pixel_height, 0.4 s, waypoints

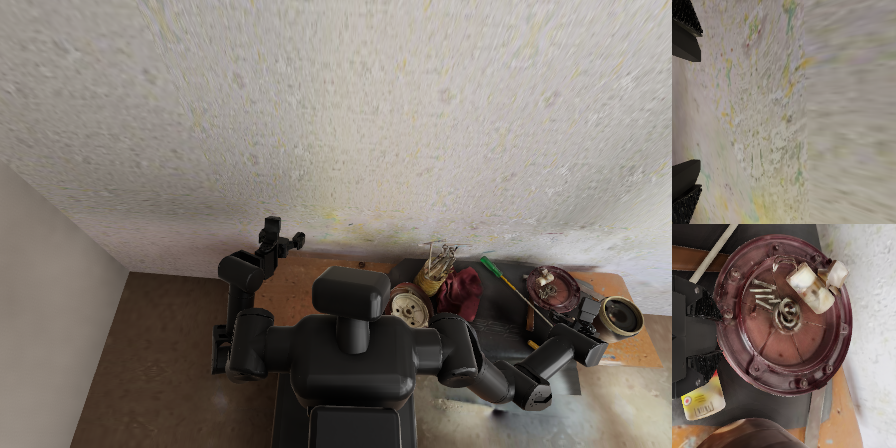R 833 1340 407, 25 77 59, 92 0 -39, 0. L -177 1149 664, 16 57 81, 98 -2 -18, 82. Camera 1387, 0 86 51, 100 0 0

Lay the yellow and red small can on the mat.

R564317090500500500500
